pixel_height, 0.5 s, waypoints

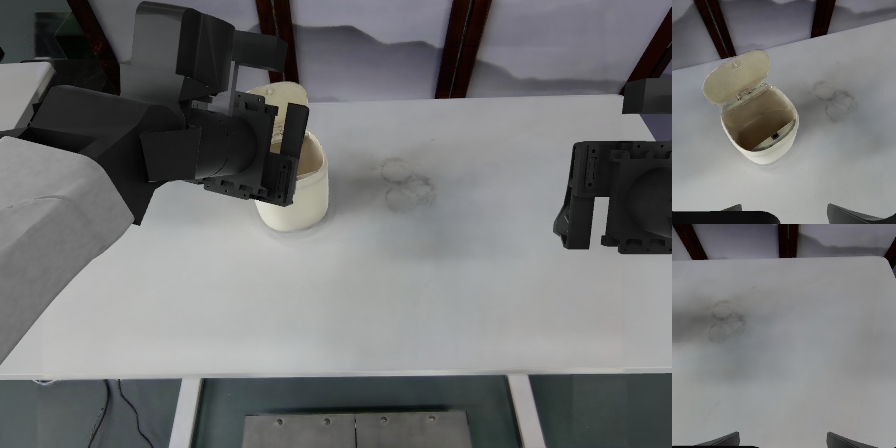R 272 394 274, 0 68 73, 100 1 -1, 74. L -100 381 340, 22 68 70, 95 1 -30, 74. Camera 621, -2 81 59, 100 3 0

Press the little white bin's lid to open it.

R595229227 L256198230495498502500
